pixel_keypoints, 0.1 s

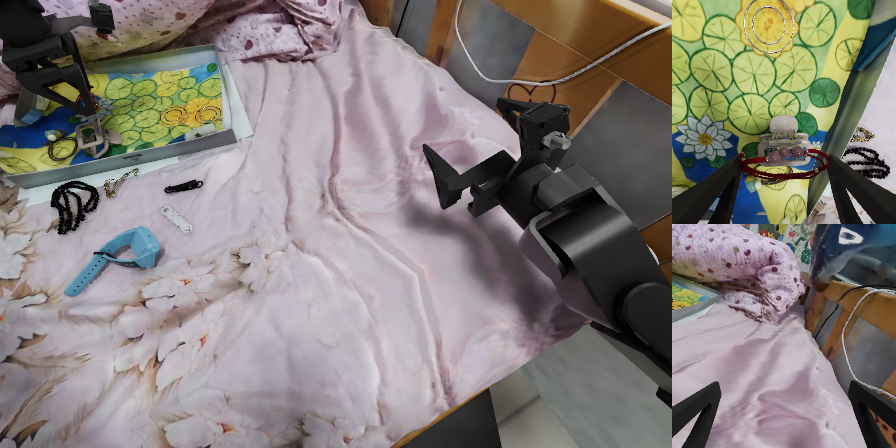R 158 -113 361, -41 -77 48, 85 -52 -9, 99. L -396 -201 469, 6 51 86, 49 73 -47, 67. Base. Camera 401, 0 -48 -87

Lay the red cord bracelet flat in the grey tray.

R703470501 L213176574280317568274281552 B500500499
